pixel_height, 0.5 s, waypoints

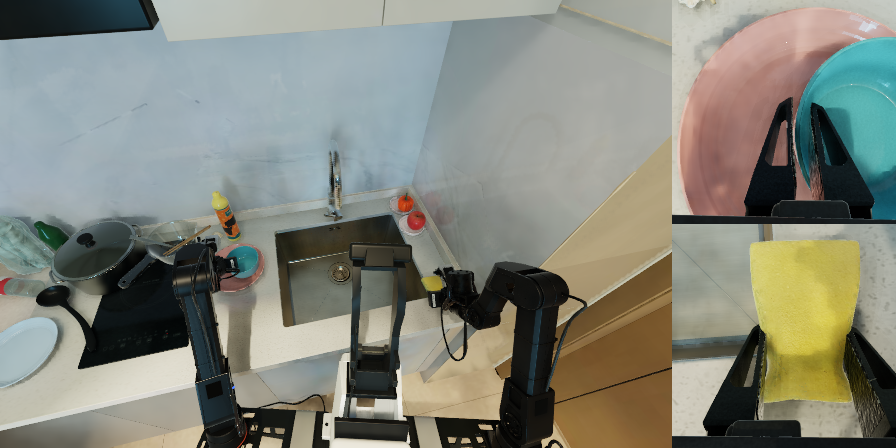R 330 870 445, -8 75 66, 99 0 13, 42. L -380 833 548, -4 65 76, 99 -8 12, 6. Camera 883, 0 76 65, 100 1 0

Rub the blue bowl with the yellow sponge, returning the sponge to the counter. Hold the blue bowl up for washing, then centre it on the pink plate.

R436287063496493499458 L234253101500506501494
